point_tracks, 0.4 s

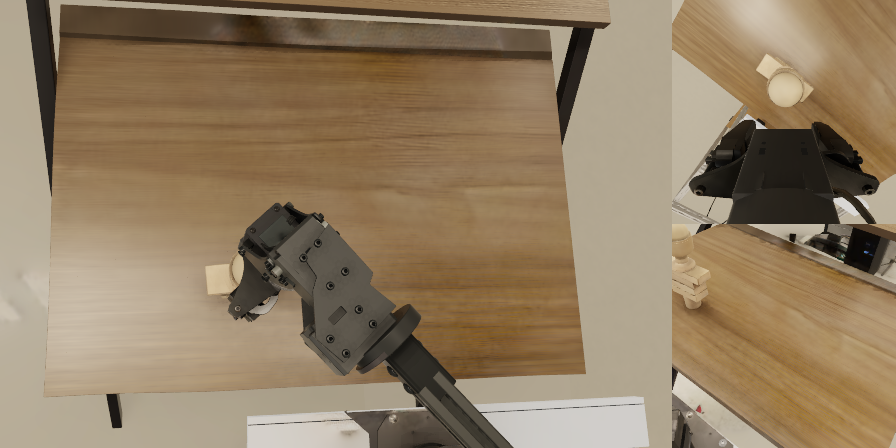R -51 46 566, -19 19 96, 71 -64 27, 49. Camera 777, 19 -19 -96
0: (294.5, 257.6, 0.451)
1: (245.0, 306.0, 0.557)
2: (305.4, 251.5, 0.576)

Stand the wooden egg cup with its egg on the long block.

0: (297.6, 259.8, 0.446)
1: (245.5, 305.8, 0.552)
2: (307.5, 250.5, 0.571)
